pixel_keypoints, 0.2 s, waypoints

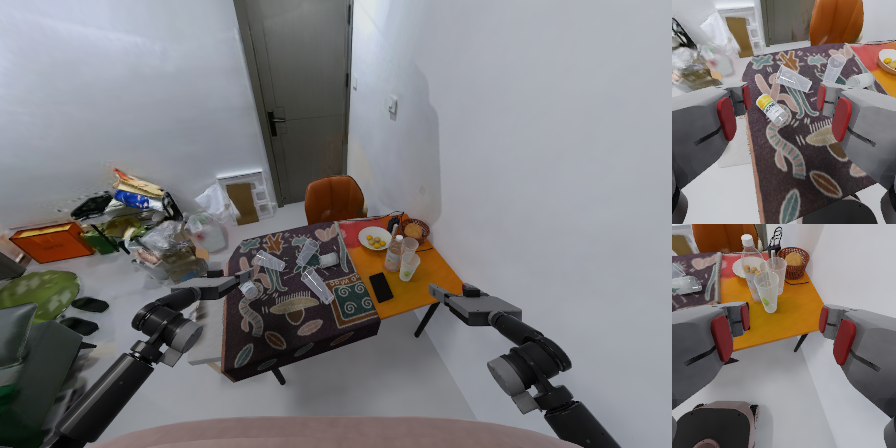R 419 239 853, 2 -2 100, 100 1 -2, 106. L -397 196 910, 2 -1 100, 100 -1 -2, 105. Base. Camera 1001, 0 -73 -68

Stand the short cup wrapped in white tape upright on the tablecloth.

L385585500416573500387573500 B510503494
